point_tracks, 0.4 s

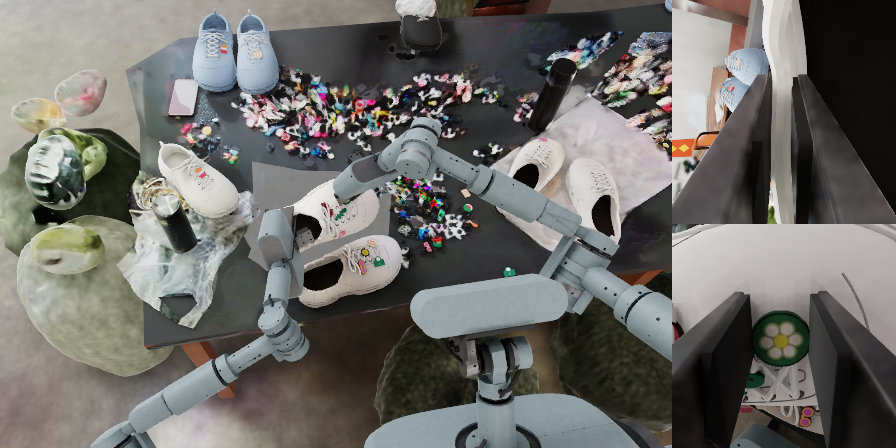R 21 -61 1186, -41 30 86, 79 -34 50, 24. L -101 -21 1180, 1 -60 80, 26 78 57, 6. Camera 1244, 0 -50 -86
0: (372.5, 173.8, 1.083)
1: (337.8, 198.5, 1.175)
2: (353.9, 192.0, 1.197)
10: (283.2, 250.1, 1.084)
11: (290.1, 219.1, 1.188)
12: (286.2, 209.3, 1.173)

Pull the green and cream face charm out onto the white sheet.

0: (374.4, 172.4, 1.077)
1: (343.8, 195.6, 1.175)
2: (351.2, 192.6, 1.185)
10: (283.1, 249.3, 1.083)
11: (289.5, 217.0, 1.185)
12: (286.5, 209.6, 1.174)
